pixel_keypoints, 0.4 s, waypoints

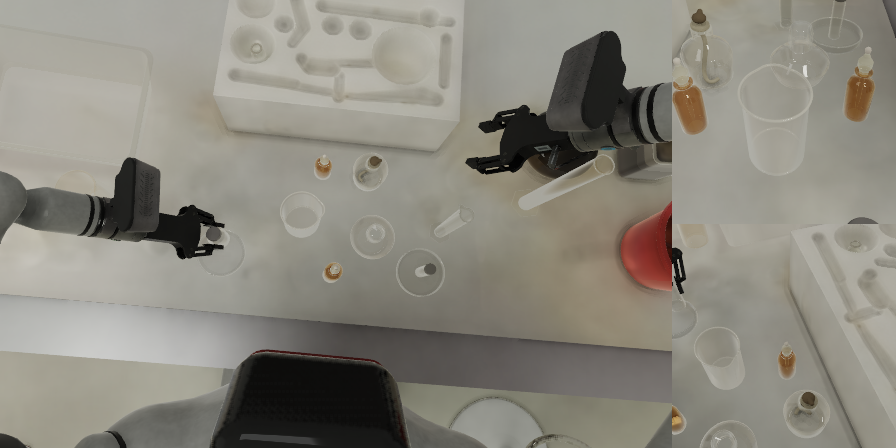R 213 -115 609, -51 -2 86, 38 -90 20, 53. L -215 22 753, 59 15 79, 1 98 -19, 32. Camera 854, 6 -20 -98

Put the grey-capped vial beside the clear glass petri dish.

R727361500639417499656347501 L308518488372549489375517487
